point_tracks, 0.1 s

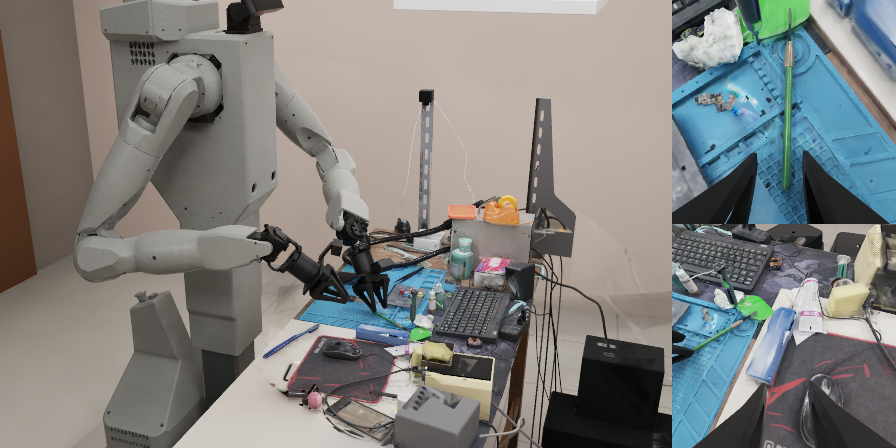R 16 170 1733, 79 58 19, -4 35 -94, 32. L 111 213 1926, 33 93 -17, -83 20 -53, 34. Camera 894, 0 -94 -34
0: (302.0, 267.2, 1.711)
1: (343.3, 291.7, 1.758)
2: (342.7, 301.4, 1.709)
10: (363.2, 262.9, 1.947)
11: (370.6, 308.8, 1.912)
12: (387.0, 303.4, 1.941)

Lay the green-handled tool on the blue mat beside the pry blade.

0: (302.0, 267.2, 1.711)
1: (343.3, 291.6, 1.758)
2: (342.7, 301.5, 1.709)
10: (363.2, 265.9, 1.945)
11: (369.7, 311.9, 1.909)
12: (386.4, 306.9, 1.937)
